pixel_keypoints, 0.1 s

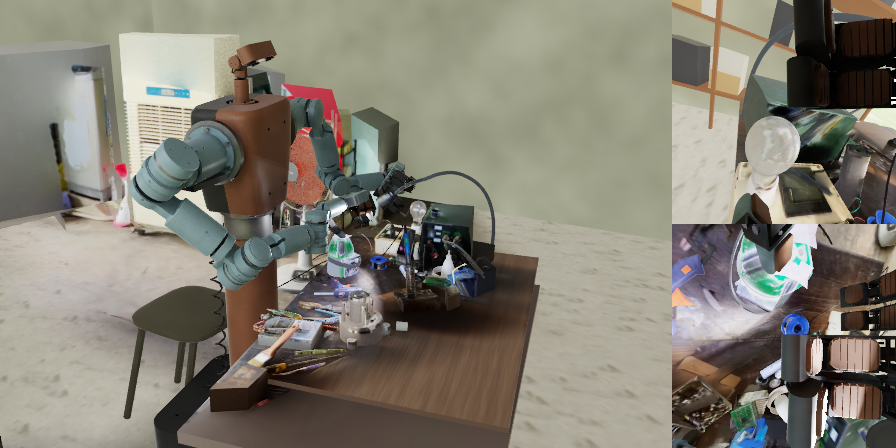R 46 19 2013, 19 95 25, -72 30 -62, 68, tips -74 -66 114, -90 -145 119, -67 -158 116, -14 -82 62, 5 -92 52. L 233 -58 2192, 76 65 -3, 1 -6 -100, 147, tips -81 47 121, -118 210 87, -92 222 82, -12 82 61, 8 92 53. Camera 842, 0 -94 -34

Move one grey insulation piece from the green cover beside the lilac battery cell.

R508456501526505502504519499t501500500i500500500m500500500r500500500l500500500 L543437501574469501568476501
